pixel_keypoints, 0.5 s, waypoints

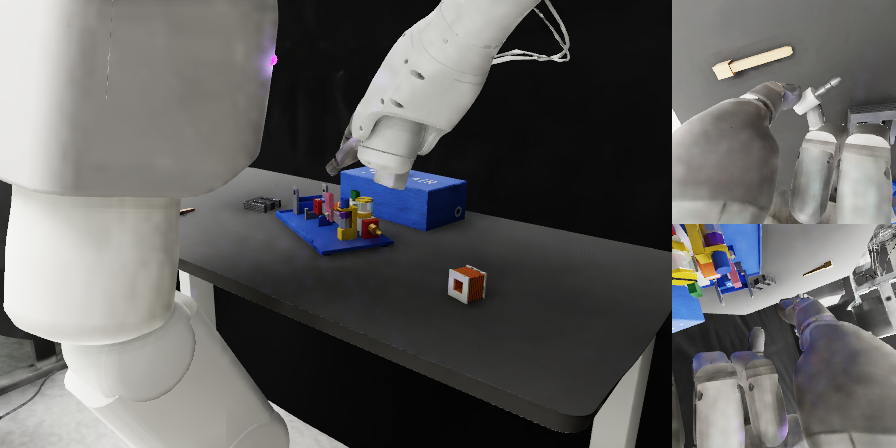R 4 -100 961, -43 58 70, -41 56 -72, 28, tips -42 -81 195, -39 -115 195, -19 -80 97, 0 -82 92, 20 -87 81. L -290 -100 1234, -17 87 46, 98 15 9, 11, tips -39 90 191, -38 109 193, -17 78 100, 1 80 93, 21 82 84. Camera 347, 0 -95 -30

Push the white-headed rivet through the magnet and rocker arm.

R536339500509402502496425498t500500500i500501500m500500500l500500500 L397372438398451449390447454r500500500
